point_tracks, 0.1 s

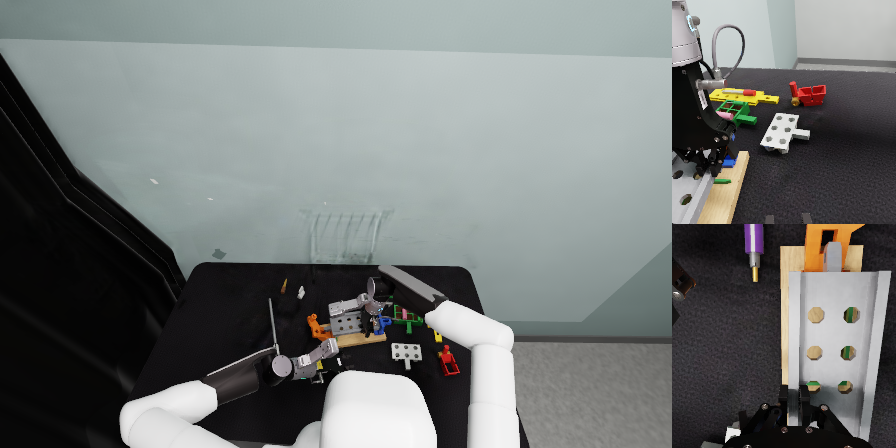R 95 368 1175, -19 71 68, -17 -71 69, 9. L 38 447 1078, 81 14 57, 28 76 -58, 26. Camera 1197, 3 -70 -71
0: (372.1, 310.4, 1.094)
1: (364.0, 332.4, 1.165)
2: (362.1, 324.8, 1.185)
10: (316.5, 366.2, 1.009)
11: (349.9, 369.5, 1.064)
12: (345.6, 355.3, 1.091)

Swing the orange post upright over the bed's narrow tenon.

0: (373.6, 310.6, 1.094)
1: (365.0, 331.4, 1.168)
2: (363.7, 326.2, 1.182)
10: (316.5, 366.2, 1.009)
11: (349.9, 369.5, 1.064)
12: (345.5, 355.1, 1.091)
